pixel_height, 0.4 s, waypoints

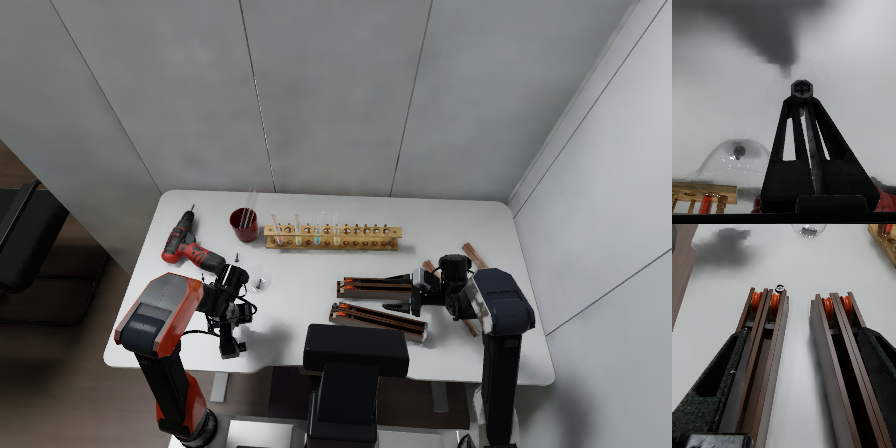R 146 928 410, -96 24 12, 12 -1 99, 64. L -254 1003 363, 0 99 17, -99 2 -17, 4. Camera 1042, 1 83 56, 100 -1 0

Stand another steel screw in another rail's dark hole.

R387293113500500500501 L255314064492466460496
